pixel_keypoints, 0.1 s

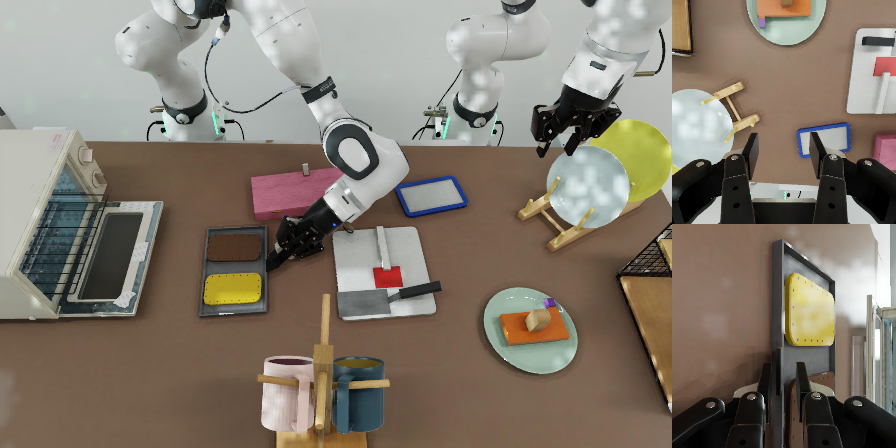R -127 71 1013, -75 64 16, -54 -46 -71, 20. L 388 -132 824, -3 59 80, -99 6 -8, 50. Camera 894, 3 -59 -81

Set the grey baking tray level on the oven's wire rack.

R483501502449560503435547498 L749306500698390500737388500
